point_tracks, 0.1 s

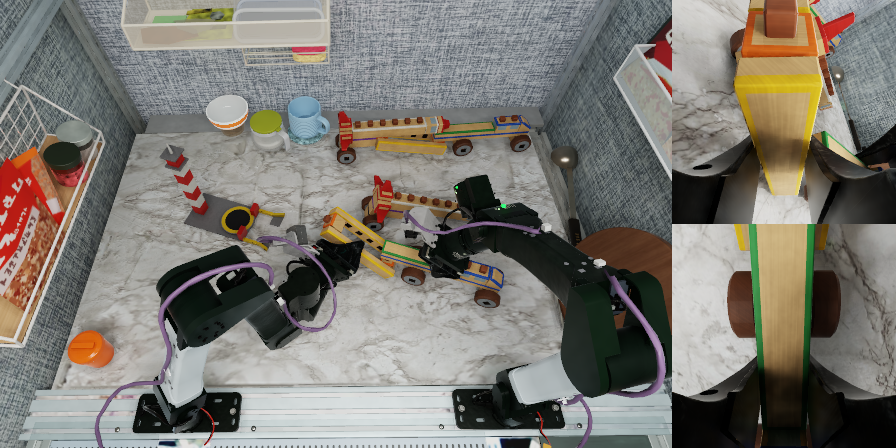R 216 90 881, -47 32 83, 33 -81 50, 32. L 37 47 891, 40 -75 52, 54 -26 -80, 32. Camera 859, -2 -54 -84
0: (477.8, 251.2, 0.781)
1: (433.5, 276.5, 0.868)
2: (438.4, 255.8, 0.893)
10: (330.3, 291.7, 0.828)
11: (359.9, 242.9, 0.870)
12: (346.3, 248.1, 0.911)

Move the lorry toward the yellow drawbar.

0: (477.6, 251.4, 0.783)
1: (435.2, 270.3, 0.877)
2: (437.1, 262.4, 0.887)
10: (330.3, 291.7, 0.829)
11: (355.6, 244.6, 0.883)
12: (350.3, 246.6, 0.899)
